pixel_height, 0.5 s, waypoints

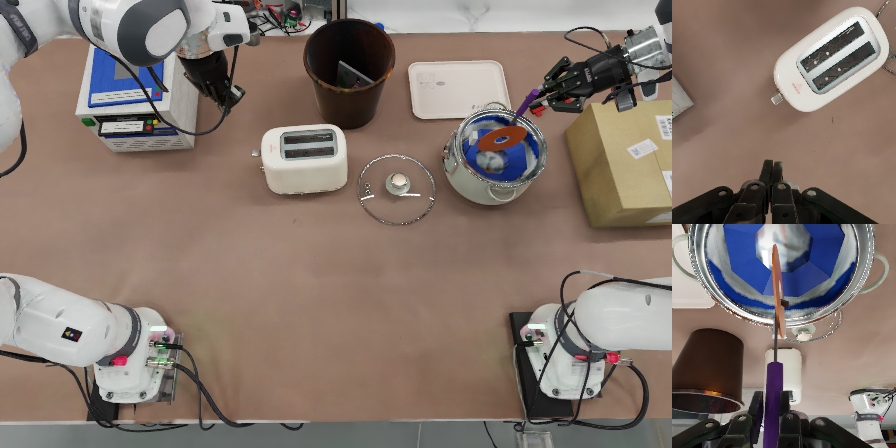R 438 742 570, -75 66 -2, 4 3 -100, 16. L -233 683 508, 0 100 -1, 87 0 -48, 0. Camera 1061, -1 94 35, 100 1 0

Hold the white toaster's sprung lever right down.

R554084388498500498484 L225109377500500500499
